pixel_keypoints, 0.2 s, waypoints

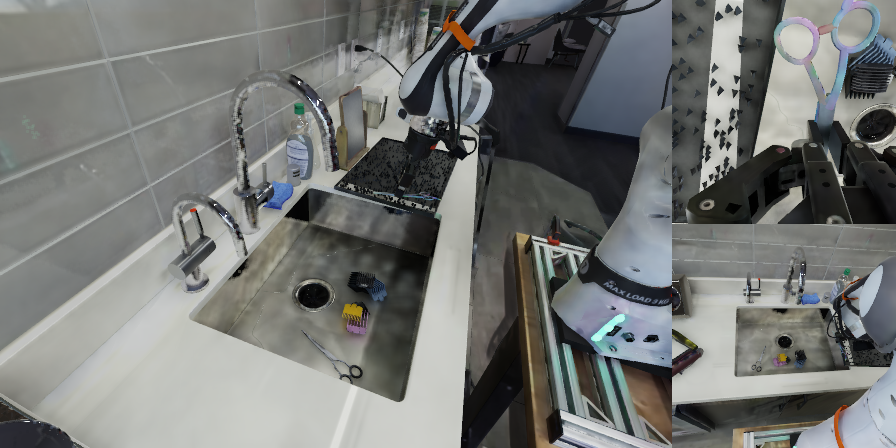R 168 -87 863, -26 80 55, -23 50 -84, 13. Camera 688, 5 -80 -60

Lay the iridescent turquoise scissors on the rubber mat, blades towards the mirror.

R563365554546421551545425565
